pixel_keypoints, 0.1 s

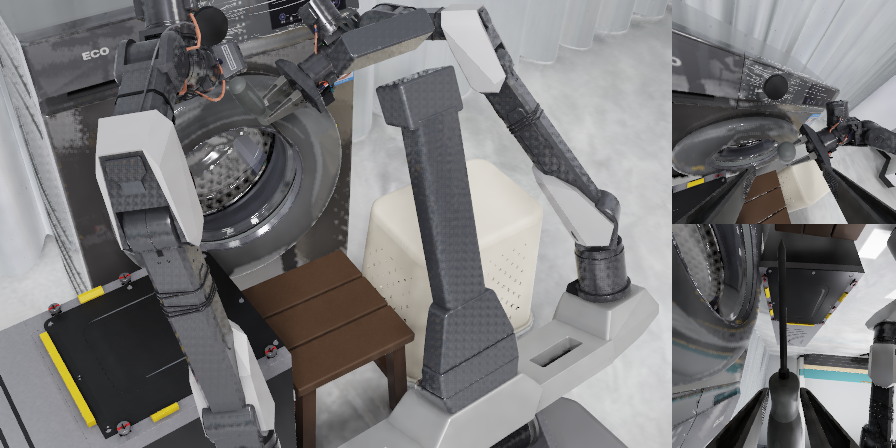R -116 -185 1325, -77 62 -13, 58 61 -54, 24. L -166 -210 1179, 18 -10 98, 89 -40 -21, 58. Camera 1467, 0 -74 -67

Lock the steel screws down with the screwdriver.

R484261498424319492430328502 L362277514414271513367308513
